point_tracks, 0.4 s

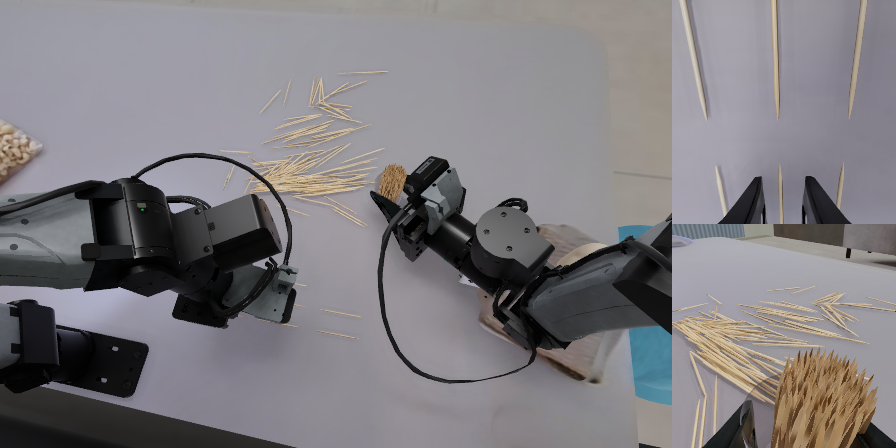R 72 -48 562, -68 -59 44, 71 -67 20, 39. L -137 95 556, 11 35 93, -20 92 -33, 21. Camera 550, -10 -36 -93
0: (459.0, 242.2, 0.509)
1: (373.7, 203.4, 0.556)
2: (403.0, 175.5, 0.568)
10: (198.6, 272.4, 0.444)
11: (231.3, 308.4, 0.549)
12: (239.7, 279.1, 0.563)

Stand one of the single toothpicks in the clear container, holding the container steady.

0: (459.9, 243.4, 0.509)
1: (376.9, 203.6, 0.560)
2: (402.2, 179.3, 0.570)
10: (202.5, 273.4, 0.451)
11: (232.6, 306.6, 0.557)
12: (239.2, 283.2, 0.568)
